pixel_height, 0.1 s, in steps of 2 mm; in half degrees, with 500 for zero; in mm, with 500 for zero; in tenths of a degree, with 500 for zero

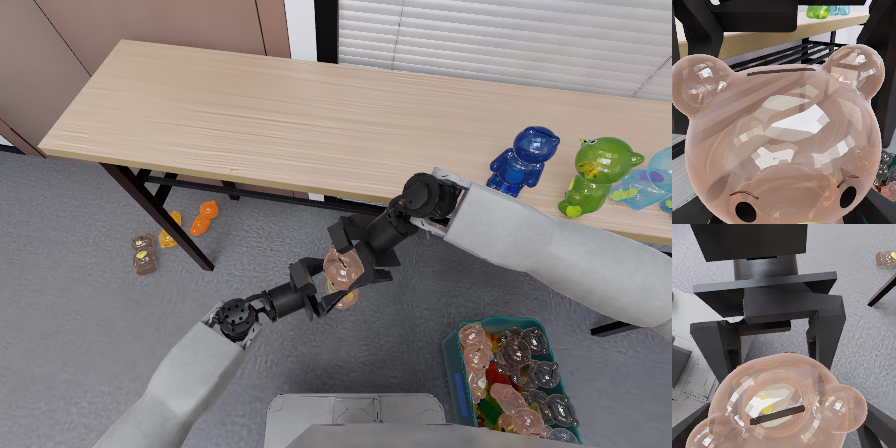R 20 587 231, -60 77 -23, -35 0 94, 86. L 13 631 225, 90 9 43, 43 0 -90, 62. Base. Camera 1321, 0 88 48, 100 0 0

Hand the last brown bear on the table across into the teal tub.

R346265367500500500482 L341275345500500500489 B500500500
